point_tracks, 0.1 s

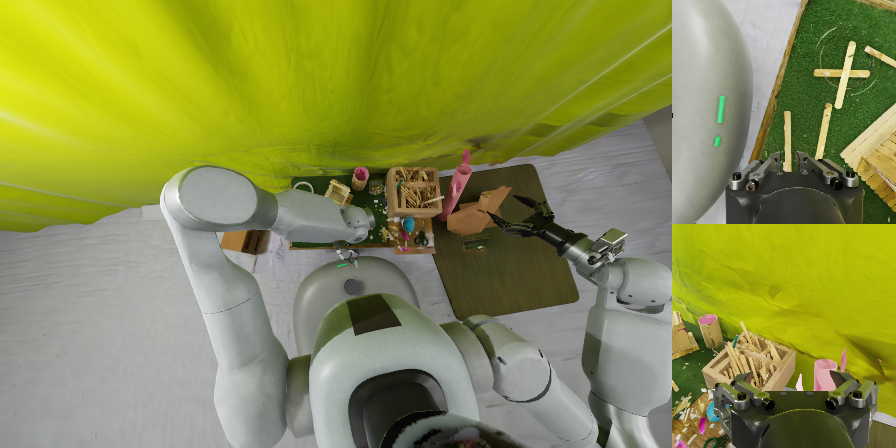R 498 -59 644, -41 -60 68, 86 -50 7, 97. L 43 49 871, 0 17 98, -35 -92 16, 18. Camera 899, 0 -17 -98
0: (544.2, 229.0, 0.562)
1: (485.6, 214.0, 0.640)
2: (516.7, 194.8, 0.648)
10: (348.2, 232.0, 0.753)
11: (344.7, 231.7, 0.874)
12: (348.1, 240.5, 0.868)

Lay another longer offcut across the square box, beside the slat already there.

10: (347.4, 232.6, 0.758)
11: (344.2, 232.1, 0.880)
12: (347.7, 241.0, 0.873)
